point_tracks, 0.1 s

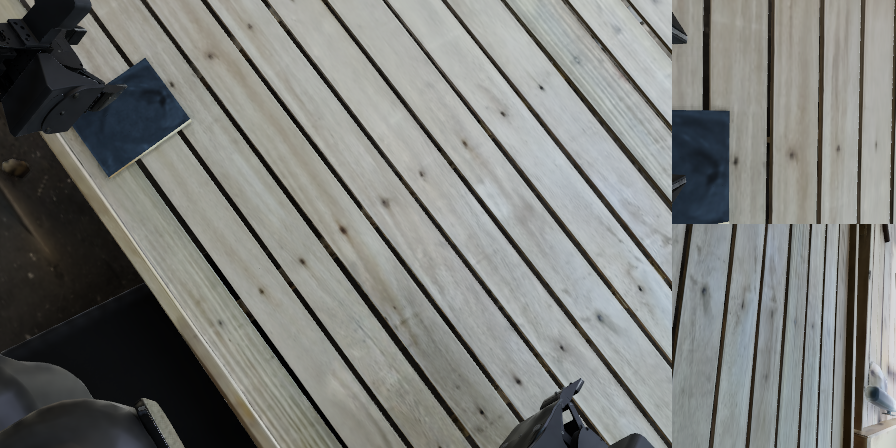R 333 223 1035, 57 -47 67, 70 71 -9, 105. L -317 -217 1175, 44 -18 88, 59 79 -13, 88. Camera 1185, 0 -17 -99
0: (576.3, 478.0, 0.954)
1: (577.5, 372.7, 1.040)
2: (653.4, 449.3, 1.029)
10: (36.2, 65.9, 1.069)
11: (124.3, 94.6, 1.168)
12: (79.7, 33.4, 1.182)

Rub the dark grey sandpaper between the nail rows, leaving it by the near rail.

10: (36.9, 53.7, 1.053)
11: (129.7, 88.5, 1.150)
12: (78.0, 17.2, 1.166)
